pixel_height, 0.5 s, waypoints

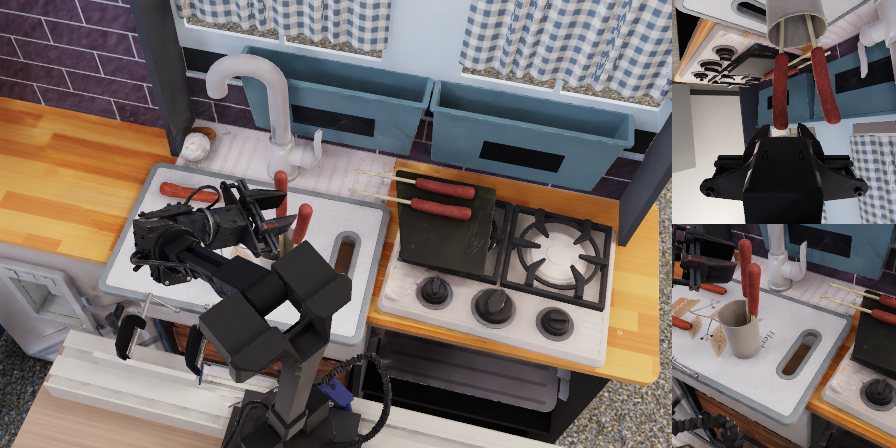R -58 697 474, 79 41 46, -46 -12 88, 30. Camera 878, 1 84 55, 100 -1 0

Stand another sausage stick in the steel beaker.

R328178209498513523501
